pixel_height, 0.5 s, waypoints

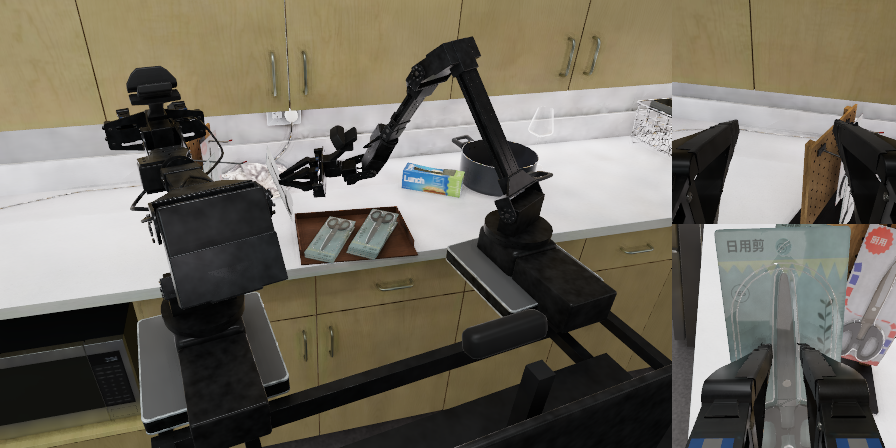R -126 527 1064, -99 14 3, -1 -22 98, 19. L -326 281 823, -43 -5 90, 90 1 43, 65. Camera 747, 0 53 85, 100 0 0

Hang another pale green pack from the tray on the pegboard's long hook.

R265183207479522532494 L149113466500500500500
